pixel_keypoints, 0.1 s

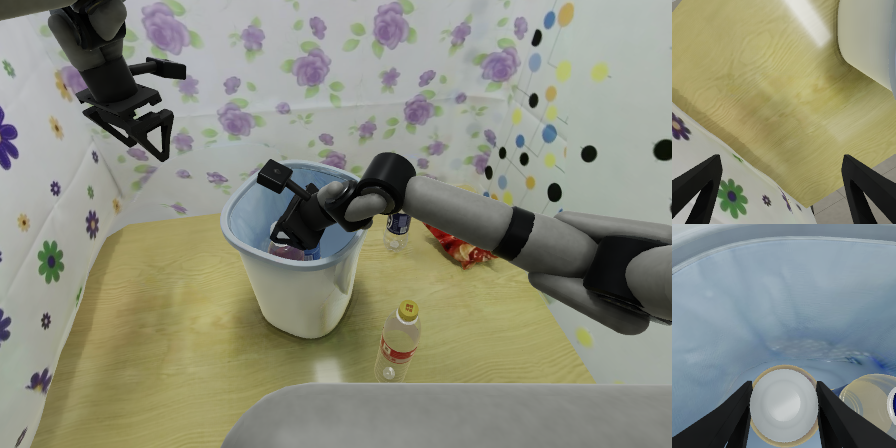R -100 11 603, -69 30 66, 32 -69 65, 40. L -304 -124 531, 2 66 75, 86 37 -35, 76. Base. Camera 686, 0 -70 -72

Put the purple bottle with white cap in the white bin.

R489481507443519527447506484 L271272500332399498291371501 B500500500
